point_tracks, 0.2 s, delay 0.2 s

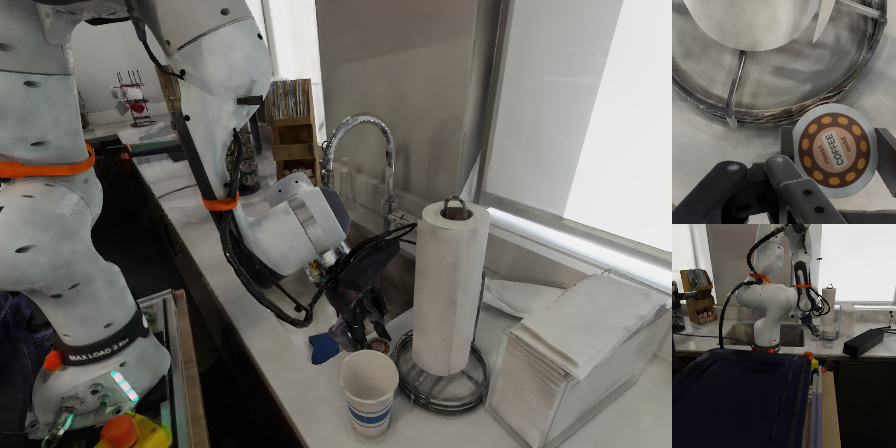R 78 225 626, 49 86 14, -57 44 -70, 49. Camera 550, -8 -87 -48
0: (346.6, 292.6, 0.609)
1: (387.2, 334.6, 0.651)
2: (368.9, 360.8, 0.602)

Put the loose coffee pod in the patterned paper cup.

0: (324.9, 248.7, 0.573)
1: (363.2, 302.8, 0.601)
2: (355.8, 312.8, 0.579)
